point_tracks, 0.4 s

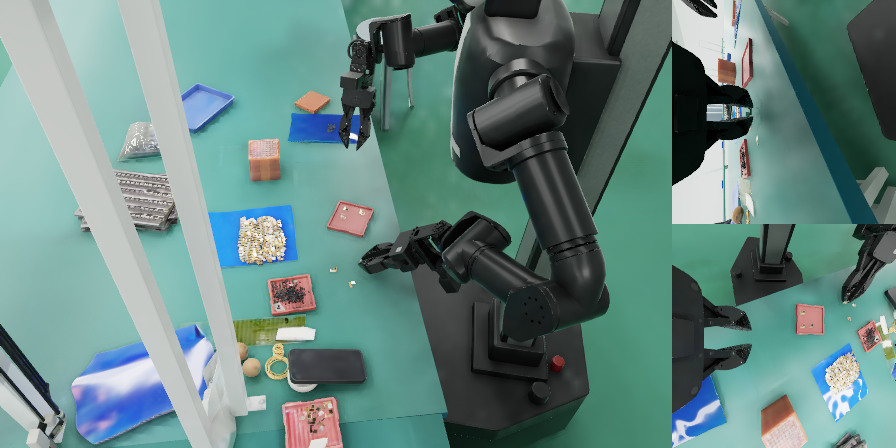R 46 -217 1573, -12 89 43, -95 -23 22, 24. L 68 91 1375, -68 22 70, -42 66 -62, 16. Camera 1083, 0 -69 -73
0: (358.4, 102.5, 1.521)
1: (360.3, 147.0, 1.568)
2: (345.0, 143.8, 1.578)
10: (402.0, 252.3, 1.291)
11: (361.2, 266.8, 1.364)
12: (367.0, 256.4, 1.386)

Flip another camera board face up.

0: (358.4, 102.5, 1.521)
1: (360.4, 147.0, 1.568)
2: (344.8, 143.7, 1.578)
10: (406.2, 255.5, 1.295)
11: (364.2, 272.2, 1.364)
12: (372.6, 257.3, 1.396)
